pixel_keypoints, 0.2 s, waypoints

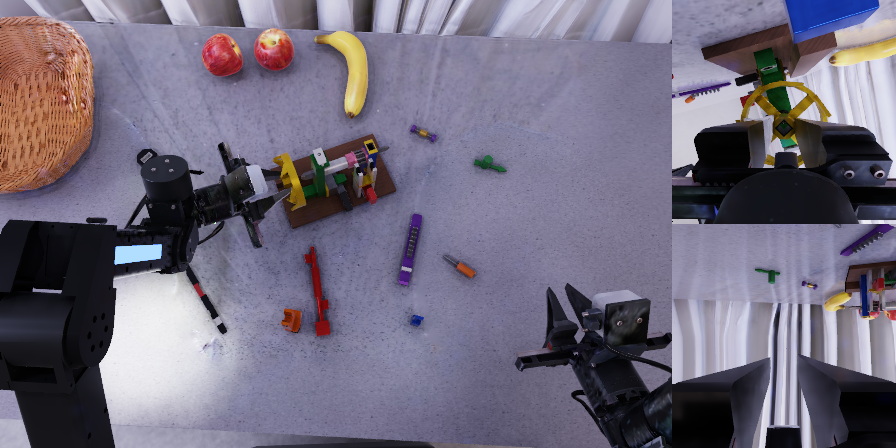R 280 89 579, -12 -72 69, -99 12 -5, 21. L -80 -66 748, 88 -31 37, -35 -93 5, 22. Camera 766, 0 -34 -94

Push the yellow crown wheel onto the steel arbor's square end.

R773744501737604500709609501 L383468503452424502458448503
